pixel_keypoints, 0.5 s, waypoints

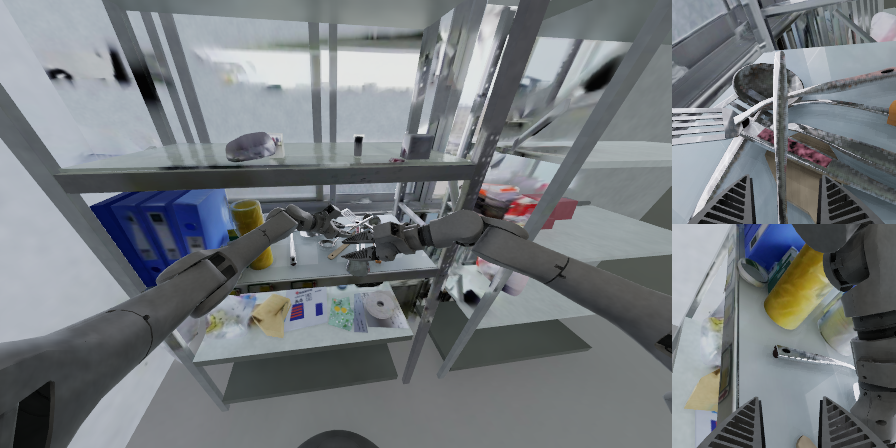R 35 85 627, -78 22 58, 4 -91 40, 41. L 48 32 907, 60 15 78, 53 66 -53, 46. Base. Camera 541, 1 -87 -50

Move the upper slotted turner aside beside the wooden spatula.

R543530500510554497511523503 L495509520513519522507508513 B500500500
